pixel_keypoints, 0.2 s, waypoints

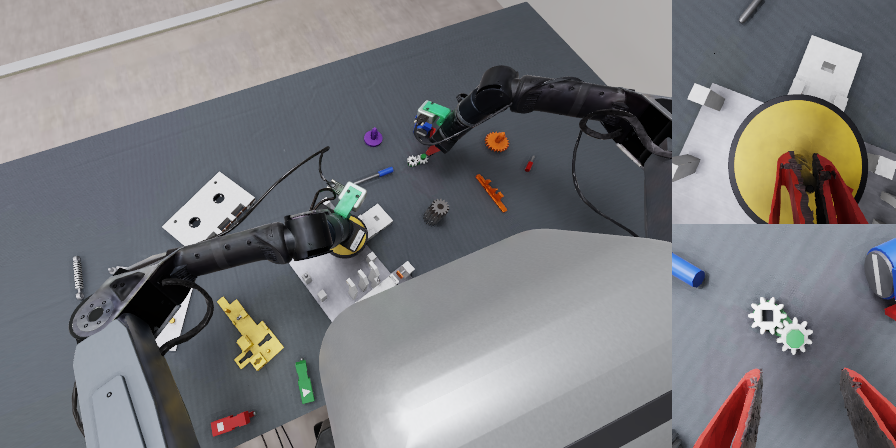R 249 -197 832, -21 21 95, 61 -74 30, 39. L 21 2 706, 28 -8 96, 85 49 -21, 8. Camera 773, 0 -38 -93

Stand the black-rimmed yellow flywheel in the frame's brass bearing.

R624350500590399499604373501 L493512511513508511505501509
